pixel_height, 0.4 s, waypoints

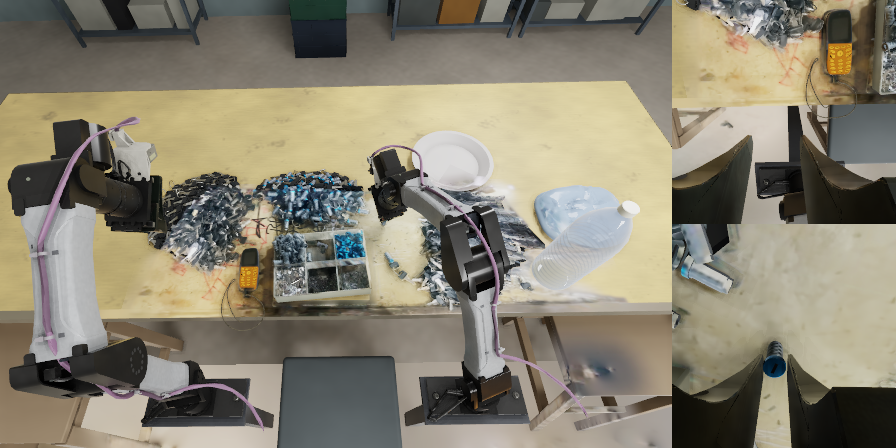R 124 859 557, -11 91 41, 96 0 27, 17. L -369 579 361, 1 89 46, 100 0 -2, 35. Camera 895, -2 85 53, 100 2 0

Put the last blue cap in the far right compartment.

R386211069506500502494 L154226316500500500501
